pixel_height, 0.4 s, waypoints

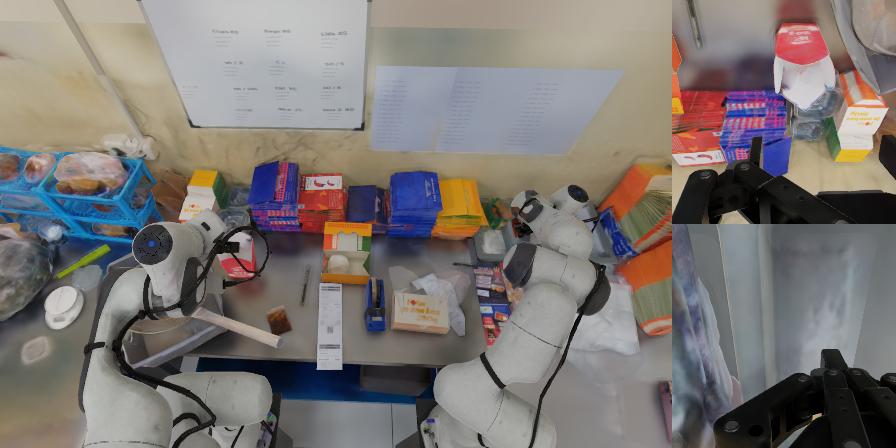R 714 1218 789, -5 98 19, -100 -6 4, 1. L -321 833 505, -1 86 51, -100 -3 3, 88. Camera 1230, 0 82 57, 100 1 0

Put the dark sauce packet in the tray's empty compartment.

R520234009502499501499
